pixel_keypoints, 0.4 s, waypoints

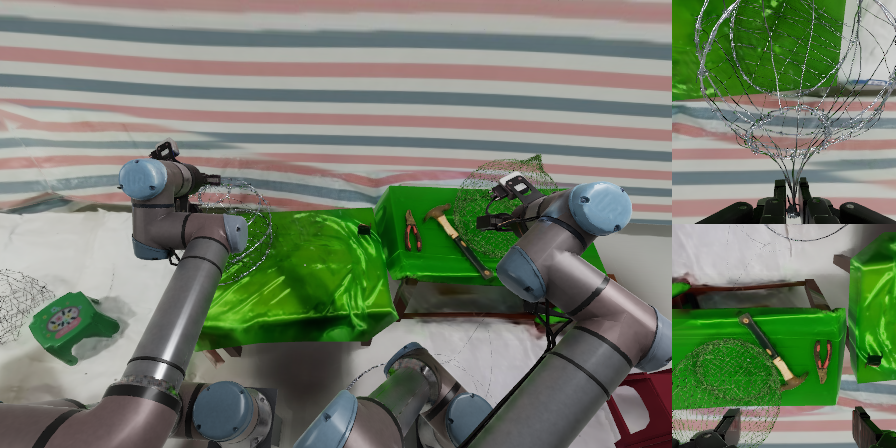R 375 6 798, 2 9 100, -100 -5 2, 88. L -350 -121 953, 3 -13 99, -100 -4 2, 12. Camera 1076, 1 -56 -83

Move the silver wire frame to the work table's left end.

L352440512367438510374439510
